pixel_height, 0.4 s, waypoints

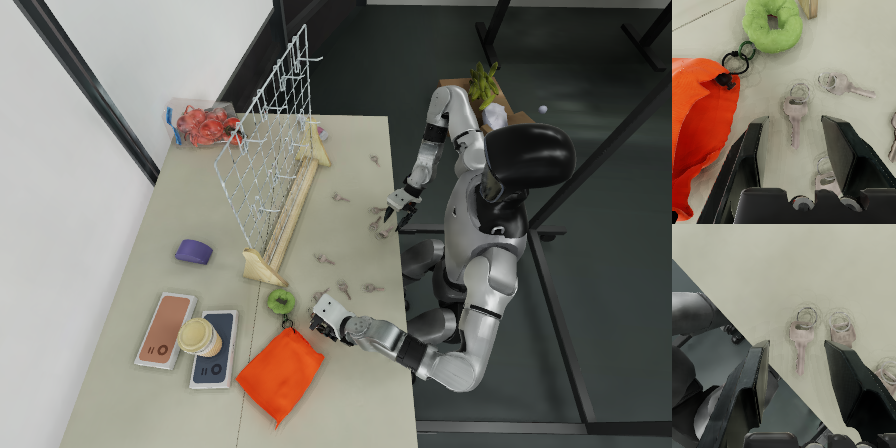R 166 841 511, -44 75 -50, -71 4 70, 38. L -35 841 239, -57 71 40, 58 0 82, 38. Camera 885, 0 85 52, 100 0 0

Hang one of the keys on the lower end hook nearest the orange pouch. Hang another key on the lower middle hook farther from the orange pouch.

R386232010505506493499 L318317009498501501499
